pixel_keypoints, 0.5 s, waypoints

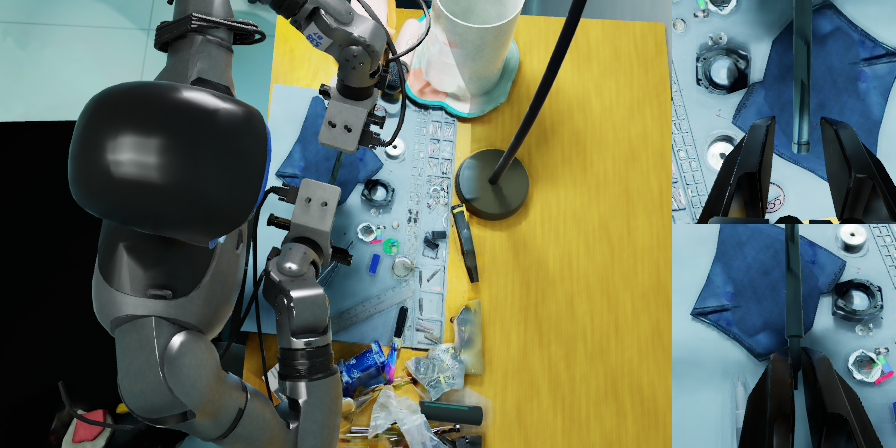R -19 -15 882, 20 -50 84, 96 26 -7, 6. L 13 -114 900, -11 58 81, -96 -28 7, 26. Camera 915, 0 -27 -96

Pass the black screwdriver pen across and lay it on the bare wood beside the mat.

R465555500479481500493486500 L520293513494381511521394512
